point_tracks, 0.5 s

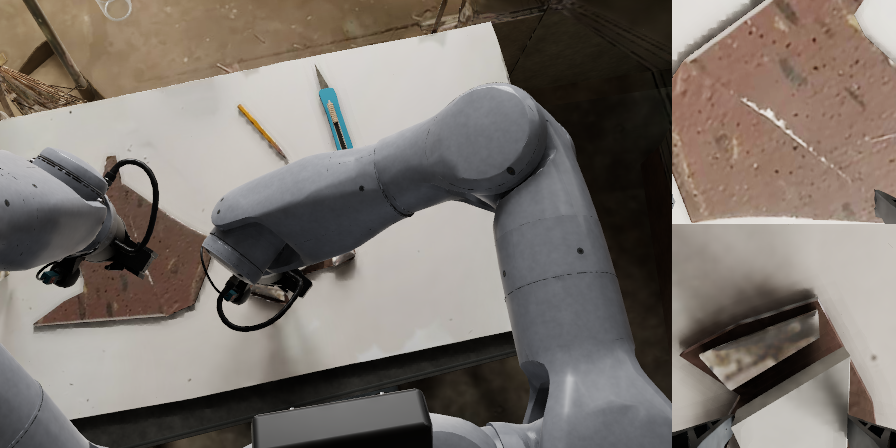R -95 68 1093, -1 22 98, -81 -58 12, 43. L -287 28 993, 0 21 98, -87 -49 11, 77. Camera 1118, 0 -21 -98
0: (264.4, 256.0, 0.976)
1: (288.6, 282.9, 1.089)
2: (254.7, 257.9, 1.097)
10: (92.4, 226.1, 0.876)
11: (91.0, 227.2, 0.998)
12: (151.7, 263.0, 0.988)

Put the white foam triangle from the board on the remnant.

0: (264.9, 258.5, 0.984)
1: (293.5, 287.3, 1.097)
2: (251.8, 256.7, 1.106)
10: (92.4, 226.0, 0.876)
11: (90.6, 226.9, 0.998)
12: (152.0, 263.1, 0.988)
